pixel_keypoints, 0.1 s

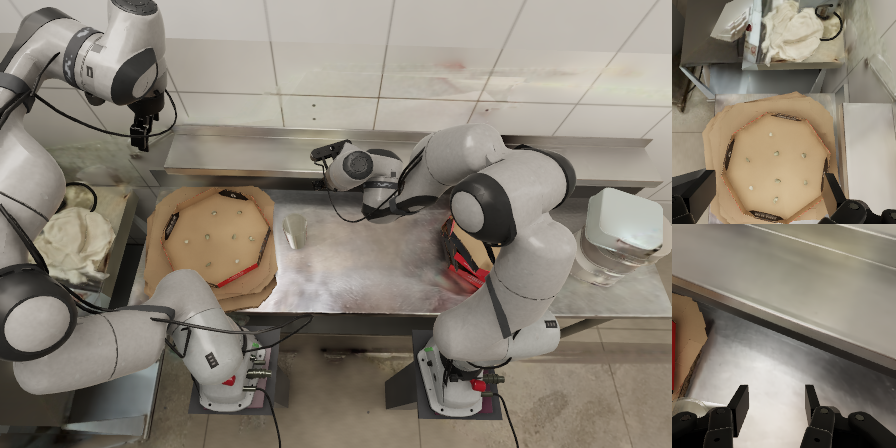R -23 -132 1225, -21 1 98, 93 -32 20, 50. L -443 -212 900, -35 40 85, 5 -89 45, 88. Camera 1284, 2 -47 -88

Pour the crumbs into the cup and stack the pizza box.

R488433519470445517493434518 L291300462307329471292386462
